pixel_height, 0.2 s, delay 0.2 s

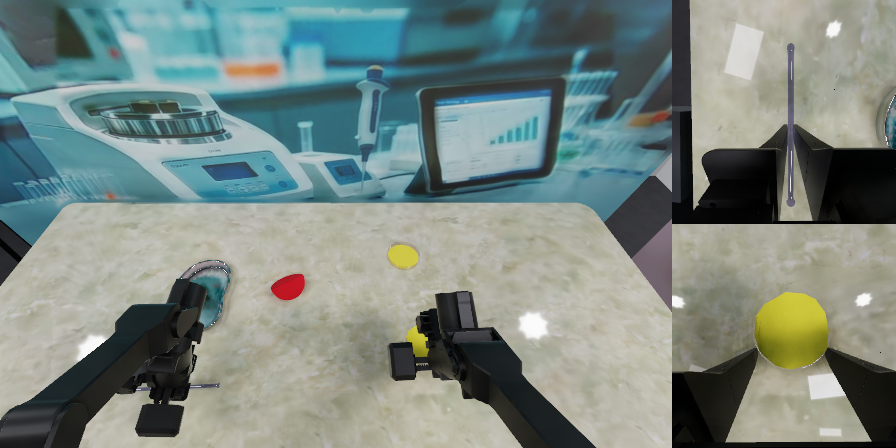R 186 667 276, -4 91 42, 100 1 6, 77. L -296 665 219, -29 96 -2, -5 1 100, 5. Camera 701, 0 72 69, 100 0 0

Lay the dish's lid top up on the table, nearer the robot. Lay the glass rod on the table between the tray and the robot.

R429359027499500500494 L177389029500500500495
